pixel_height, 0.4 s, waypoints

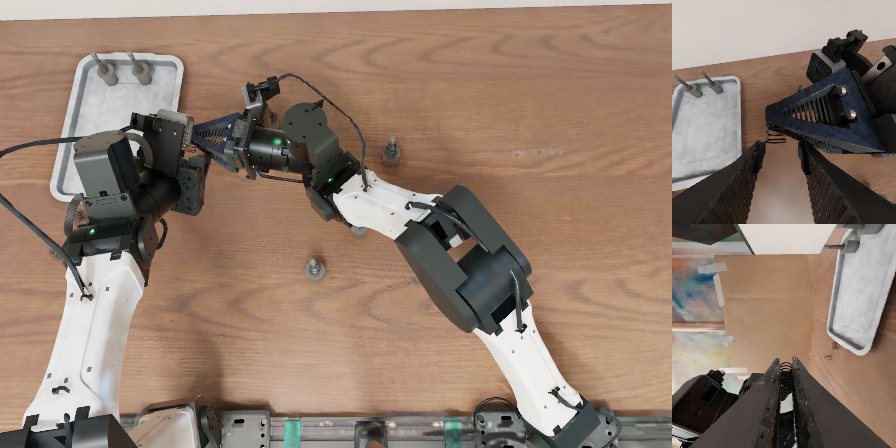R -225 715 384, -98 -1 20, -1 100 1, 15. L -232 720 350, 21 63 75, 96 -1 -26, 32. Camera 895, -3 94 33, 100 3 0

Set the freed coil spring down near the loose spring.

R196136180500500500494 L188149185503500500488
